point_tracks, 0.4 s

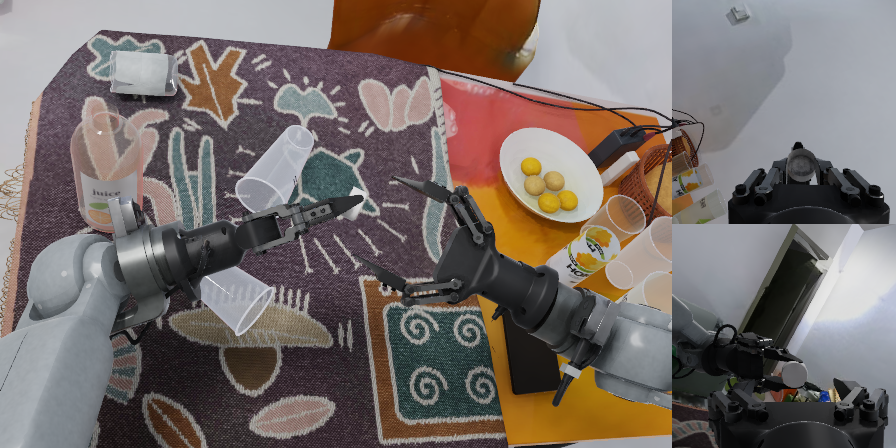R 43 -6 680, -89 -45 -3, 45 -89 4, 89. L 16 -22 677, 95 -32 6, 5 -3 -100, 31. Camera 865, 26 -45 -85
0: (481.3, 269.8, 0.684)
1: (354.1, 265.7, 0.678)
2: (401.2, 170.5, 0.683)
10: (239.6, 239.4, 0.671)
11: (353.5, 200.6, 0.652)
12: (349.8, 203.6, 0.703)

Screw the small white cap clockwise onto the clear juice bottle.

0: (460.8, 260.1, 0.683)
1: (334.0, 254.3, 0.676)
2: (380.0, 161.9, 0.680)
10: (239.6, 239.4, 0.671)
11: (352.2, 201.6, 0.667)
12: (350.9, 202.8, 0.687)
